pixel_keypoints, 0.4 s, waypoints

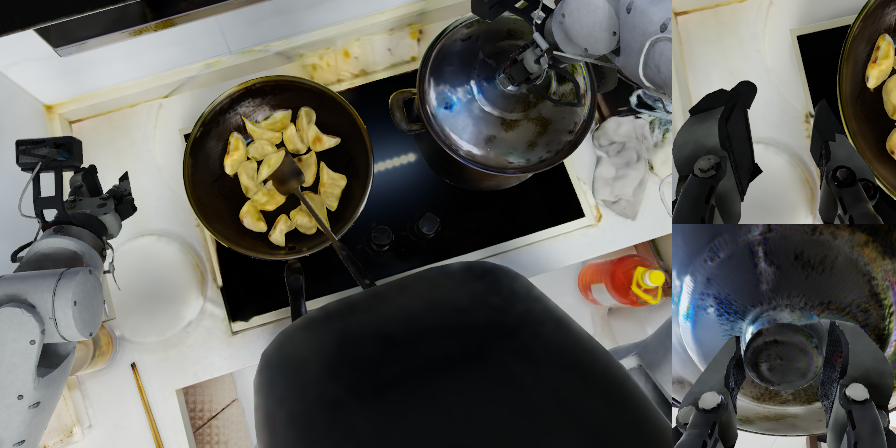R 280 -235 784, -12 2 99, 79 -60 11, 45. L -323 -61 725, -7 -61 79, 100 -9 2, 29. Camera 995, 0 -18 -98

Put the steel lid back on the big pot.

R722234502659299500699255502 L251514500297435500260439500
